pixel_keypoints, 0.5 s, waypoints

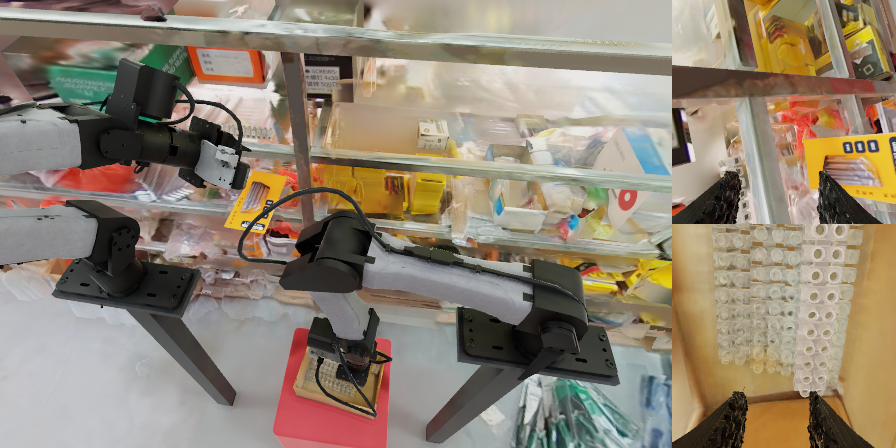R 44 340 889, 0 57 82, 30 -78 54, 33. L -167 -111 660, 60 3 80, -31 93 21, 40. Camera 1243, 0 -62 -78

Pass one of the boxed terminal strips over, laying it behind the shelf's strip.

R524690527520724529525696522 L341387499401433500410379499
